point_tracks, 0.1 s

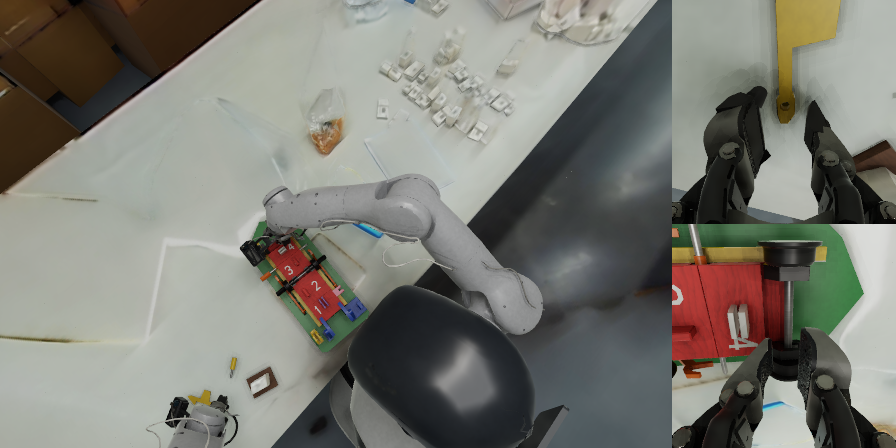R -183 41 1092, -25 32 92, -64 -77 9, 19. L -335 540 1051, -13 27 96, 27 -92 29, 26. Camera 1186, 0 -30 -95
0: (280.2, 225.0, 0.982)
1: (279.9, 242.3, 1.090)
2: (272.0, 232.5, 1.094)
10: (213.0, 419.2, 0.936)
11: (224.2, 400.4, 1.057)
12: (218.4, 417.3, 1.044)

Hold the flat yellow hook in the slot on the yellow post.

0: (280.2, 225.0, 0.982)
1: (280.0, 242.5, 1.090)
2: (271.8, 232.3, 1.094)
10: (214.0, 418.5, 0.945)
11: (225.0, 400.1, 1.066)
12: (219.4, 416.7, 1.053)
